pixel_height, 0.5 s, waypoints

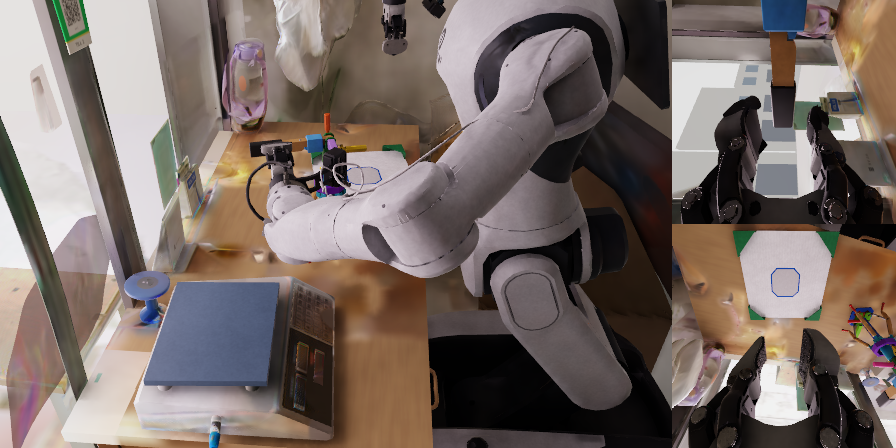R 140 468 1401, 3 100 0, 14 0 -99, 34. L -117 554 1009, -20 0 98, 4 100 1, 43. Camera 825, 0 58 82, 100 0 0

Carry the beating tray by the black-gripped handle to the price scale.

R393049357500500500499 L275148272500500500501
